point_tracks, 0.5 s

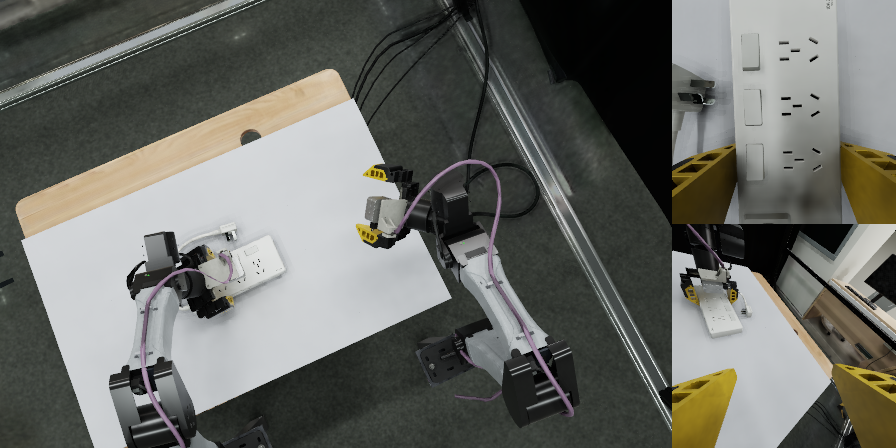R 56 -43 1127, -87 -23 44, 13 -96 -25, 94. L -249 118 1278, 38 1 92, 42 89 -19, 86. Camera 1295, 0 -19 -98
0: (425.6, 215.7, 1.074)
1: (361.7, 230.4, 1.141)
2: (370.3, 171.5, 1.113)
10: (184.2, 284.2, 1.167)
11: (228.6, 302.6, 1.268)
12: (209.7, 257.2, 1.288)

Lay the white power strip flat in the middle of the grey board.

0: (425.6, 215.9, 1.074)
1: (361.7, 230.6, 1.142)
2: (370.3, 171.5, 1.113)
10: (180.4, 282.0, 1.146)
11: (226.1, 299.8, 1.250)
12: (204.8, 250.0, 1.265)
